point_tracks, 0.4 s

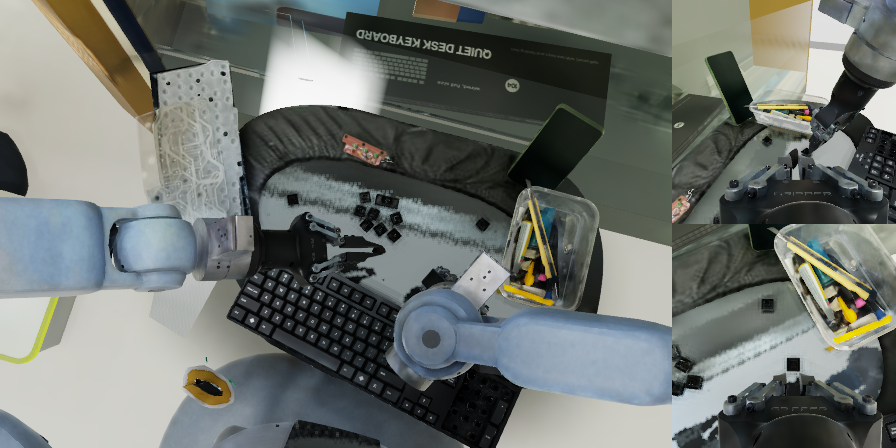R 179 88 1065, 23 -9 97, 75 66 -12, 14. L 53 35 979, 88 2 47, 7 98 -19, 9. Camera 1095, 0 -18 -98
0: (453.3, 300.8, 0.948)
1: (450.6, 277.4, 1.067)
2: (468.8, 293.1, 1.063)
10: (293.7, 249.5, 0.922)
11: (376.7, 261.0, 0.976)
12: (374.8, 239.4, 0.982)

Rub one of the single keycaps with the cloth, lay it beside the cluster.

0: (457.9, 295.8, 0.954)
1: (455.2, 272.7, 1.072)
2: (473.1, 288.1, 1.068)
10: (293.7, 249.4, 0.922)
11: (376.4, 257.6, 0.977)
12: (375.1, 242.7, 0.981)
